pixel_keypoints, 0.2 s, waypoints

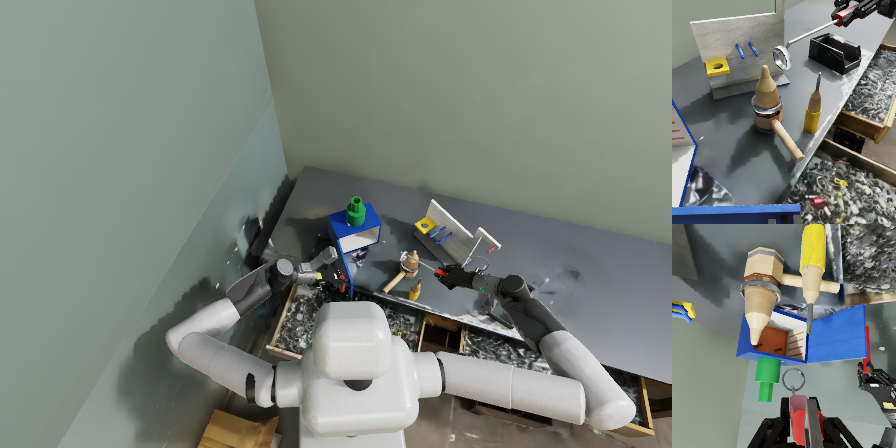R 349 163 1182, -60 -11 79, -61 70 -37, 18. L 28 196 1276, 78 15 61, 27 79 -54, 16. Camera 1340, -2 -56 -83

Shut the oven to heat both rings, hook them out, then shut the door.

R638584504607570499604577504 L481578500508584503507577497
